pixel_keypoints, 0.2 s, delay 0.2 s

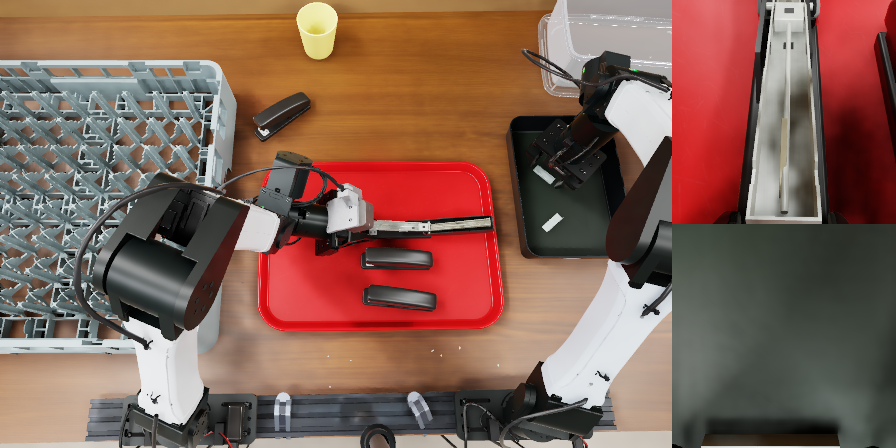R 382 -94 834, -1 32 95, 69 69 -23, 56. L 57 10 805, 89 14 44, 1 95 -32, 29. Camera 785, 0 -31 -95

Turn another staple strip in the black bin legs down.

R742376505693406503723444505 L469494501531516509531500498
